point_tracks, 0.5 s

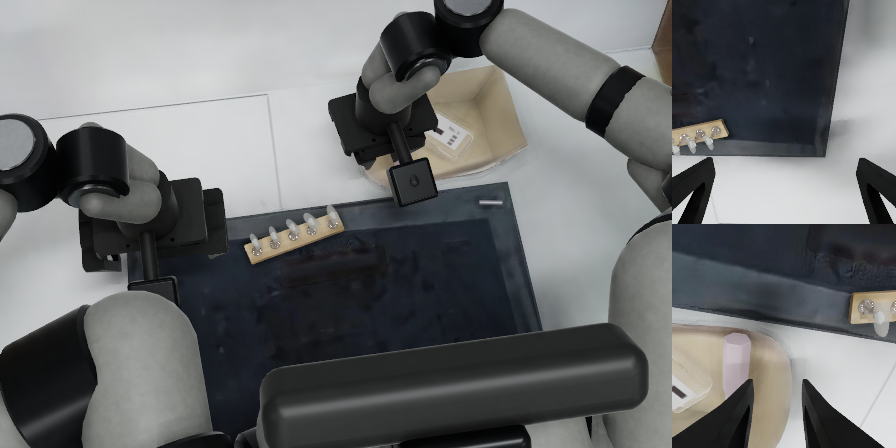R 49 -76 1140, 0 44 90, -95 28 -14, 30. L -172 30 1020, 1 43 90, -99 14 -6, 89. Camera 1060, 0 -44 -90
0: (384.3, 96.5, 1.032)
1: (400.5, 150.3, 1.143)
2: (358.6, 162.4, 1.136)
10: (142.1, 200.2, 0.912)
11: (109.1, 262.1, 1.017)
12: (218.4, 246.7, 1.023)

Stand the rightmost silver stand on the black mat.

0: (329.4, 147.2, 1.015)
1: (344.3, 194.3, 1.127)
2: (314.5, 211.9, 1.118)
10: (142.3, 200.4, 0.912)
11: (109.1, 262.2, 1.017)
12: (218.5, 246.9, 1.023)
